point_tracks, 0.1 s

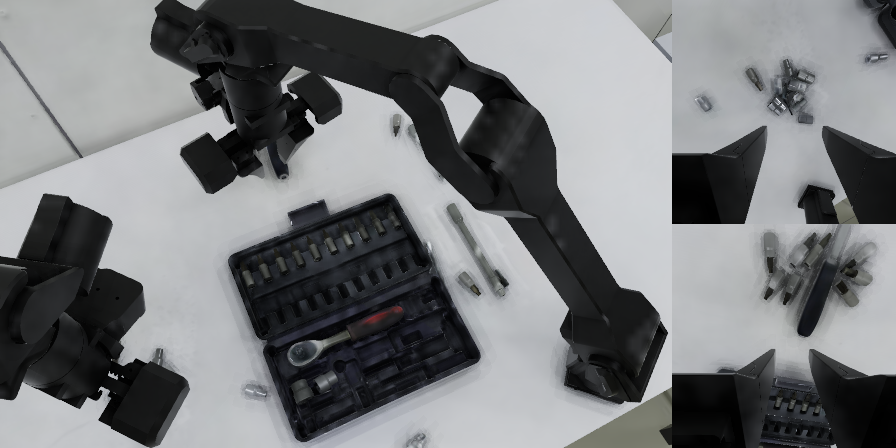R -80 -74 743, 3 44 90, 80 -55 25, 31. L -225 161 590, -1 45 89, 91 37 -18, 50. Camera 703, 0 -43 -90
0: (257.7, 103.5, 0.635)
1: (254.6, 174.7, 0.736)
2: (288.5, 153.4, 0.749)
10: (57.7, 357.0, 0.483)
11: (137.6, 402.4, 0.584)
12: (77.9, 372.9, 0.596)

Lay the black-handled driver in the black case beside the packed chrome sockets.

0: (259.7, 83.8, 0.660)
1: (254.2, 152.4, 0.763)
2: (290.9, 138.6, 0.771)
10: (57.8, 356.9, 0.483)
11: (137.5, 402.4, 0.584)
12: (78.0, 372.9, 0.596)
